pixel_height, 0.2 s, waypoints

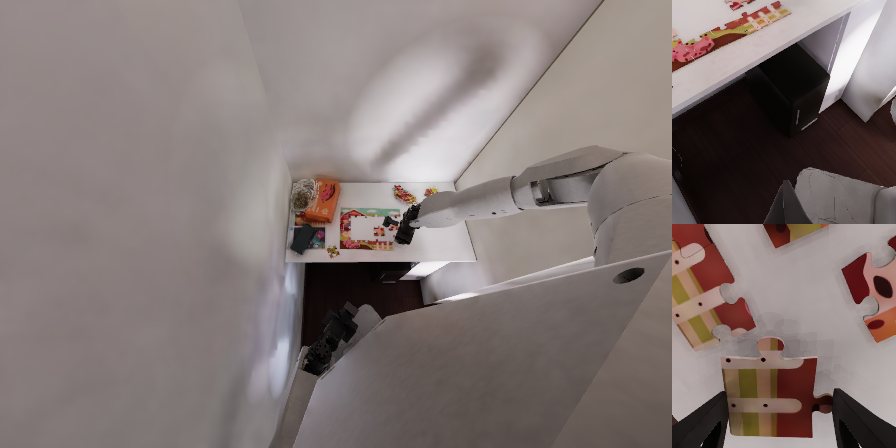R 304 934 382, 0 100 -2, 41 2 91, 54. L 47 801 59, 47 63 62, 79 1 -61, 0. Base. Head -38 65. Camera 983, 0 90 43, 100 0 0

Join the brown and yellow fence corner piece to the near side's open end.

R401238044501488499495 L350309182500500500500 B500500500 E500499
